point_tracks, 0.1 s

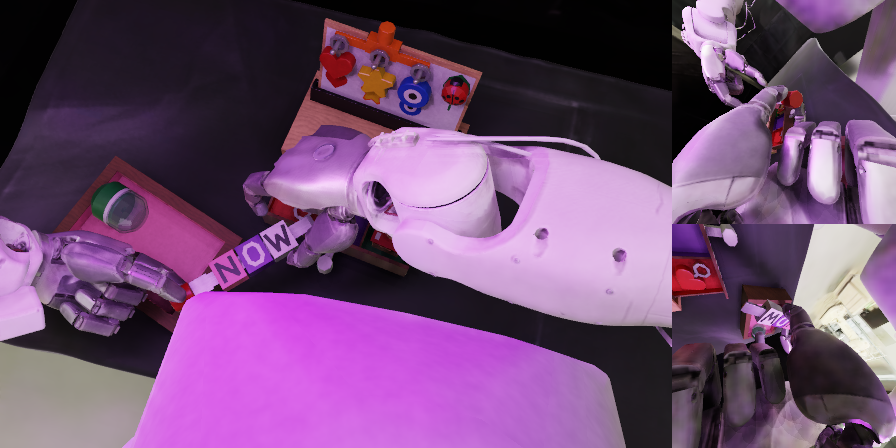R -55 8 627, -28 45 85, 54 80 -25, 51, tips -54 -65 201, -51 -128 200, -26 -77 97, -6 -78 92, 12 -86 82. L -165 79 627, 92 38 -11, 0 27 96, 18, tips -45 83 193, -43 113 194, -27 81 95, -5 83 90, 13 89 80. Camera 794, 0 -28 -96
0: (312.4, 172.8, 0.526)
1: (268.2, 205.0, 0.636)
2: (302.4, 258.6, 0.619)
3: (-0.054, -0.065, 0.201)
4: (-0.051, -0.128, 0.200)
5: (-0.026, -0.077, 0.097)
6: (-0.006, -0.078, 0.092)
7: (0.012, -0.086, 0.082)
10: (84.8, 253.7, 0.640)
11: (186.7, 300.1, 0.645)
12: (177.6, 294.8, 0.608)
13: (-0.045, 0.083, 0.193)
14: (-0.043, 0.113, 0.194)
15: (-0.027, 0.081, 0.095)
16: (-0.005, 0.083, 0.090)
17: (0.013, 0.089, 0.080)

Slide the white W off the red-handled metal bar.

0: (312.2, 174.8, 0.529)
1: (268.7, 206.6, 0.640)
2: (302.1, 259.1, 0.622)
10: (84.8, 253.8, 0.640)
11: (184.6, 298.9, 0.636)
12: (179.8, 296.1, 0.617)
13: (-0.044, 0.083, 0.193)
15: (-0.027, 0.081, 0.094)
